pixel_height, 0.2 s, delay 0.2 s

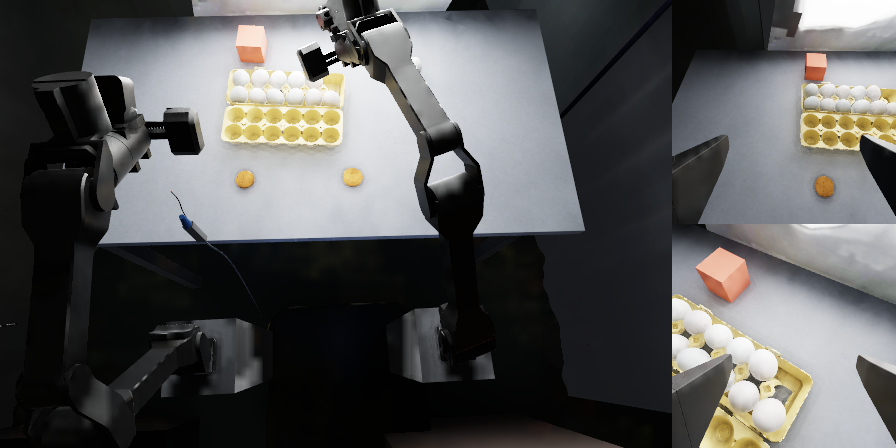R -3 682 593, -34 71 62, 87 -1 49, 86. L -283 546 346, -2 61 79, 100 0 3, 86. Camera 841, 0 95 30, 100 0 0

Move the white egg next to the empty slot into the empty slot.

R313056115499491500500 L150116295500500500500
